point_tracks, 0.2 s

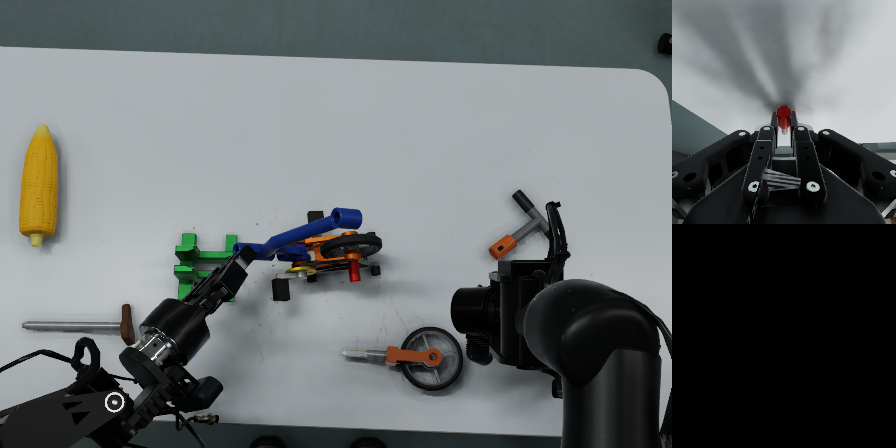R 354 191 1017, 64 34 69, 18 -94 30, 15. L -126 45 978, 52 -63 57, -54 27 79, 23. Camera 1044, 0 -30 -95
0: (552.6, 341.3, 0.934)
1: (589.0, 373.5, 1.012)
2: (590.9, 348.9, 1.022)
10: (184.8, 321.3, 0.909)
11: (235.2, 261.7, 0.995)
12: (249.3, 254.1, 0.961)

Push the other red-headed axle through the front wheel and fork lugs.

0: (554.9, 340.2, 0.918)
1: (588.6, 367.9, 1.001)
2: (589.7, 353.5, 1.007)
10: (184.7, 321.3, 0.909)
11: (237.6, 260.3, 0.989)
12: (246.7, 255.5, 0.967)
